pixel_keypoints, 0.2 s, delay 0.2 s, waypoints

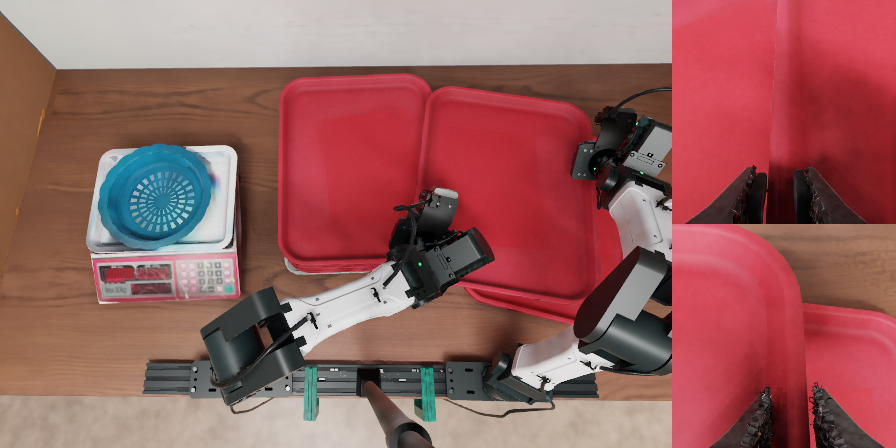R 513 -145 849, 23 -41 88, 97 11 -20, 16. L 153 -21 793, 6 -59 80, 97 23 10, 13. Camera 916, -2 -31 -95

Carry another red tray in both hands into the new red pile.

R829429452796394451808394454 L633552480624486476614483478
